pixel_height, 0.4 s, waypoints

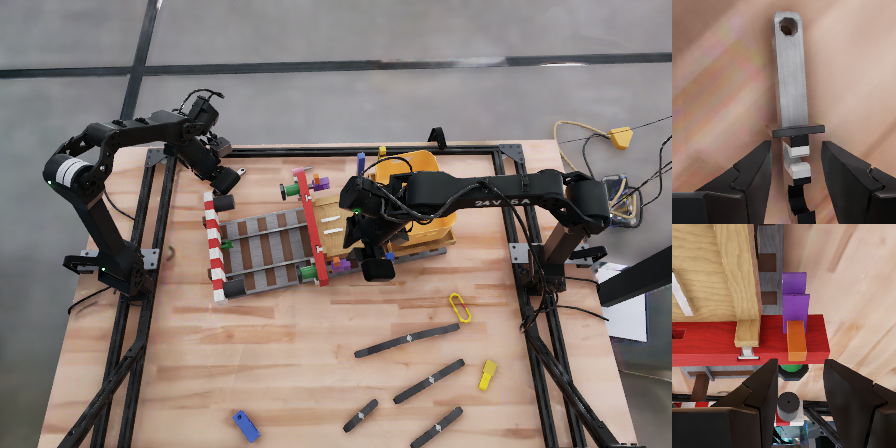R 13 853 340, -51 85 -12, 21 -1 -98, 23. L -303 995 582, 27 96 -3, 73 -23 -65, 26. Camera 1017, -1 90 43, 100 1 0

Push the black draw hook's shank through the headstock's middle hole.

R348252164500500500501 L223185022499500501474
